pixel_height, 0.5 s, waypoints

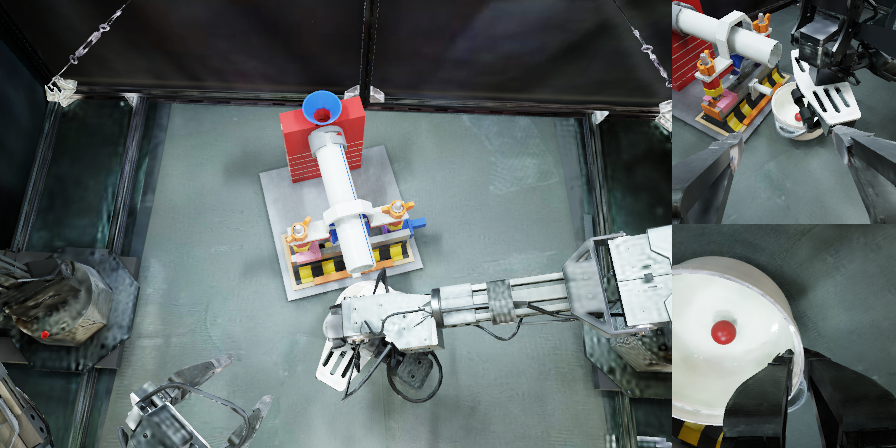R 20 884 134, 1 100 0, -51 0 -86, 3. L -113 710 63, 65 31 69, 74 -3 -68, 59. Camera 943, 0 93 36, 100 0 0

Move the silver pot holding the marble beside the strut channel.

R351345053500496500497 L245382232500500500501
